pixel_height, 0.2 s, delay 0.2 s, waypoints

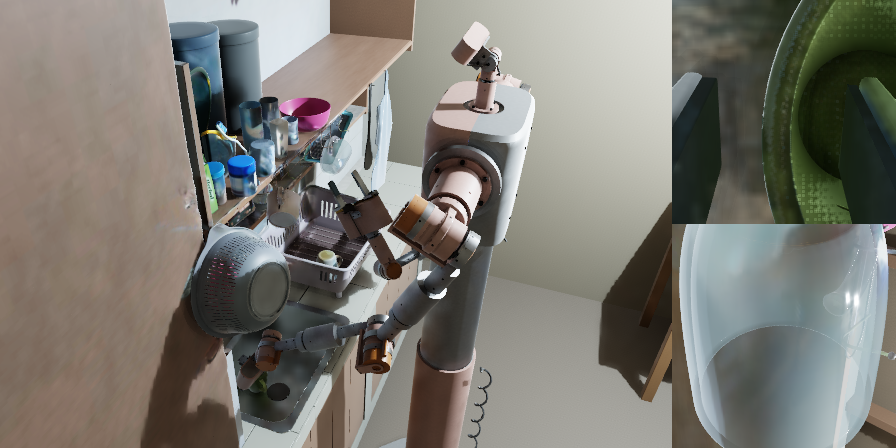R 21 811 1396, -48 -81 35, 73 -59 -35, 78. L -259 1387 1196, -31 91 28, 55 -7 83, 26. Camera 1452, 0 56 83, 100 0 0

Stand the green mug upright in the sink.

R332163687499501501496 L249376088501500500499
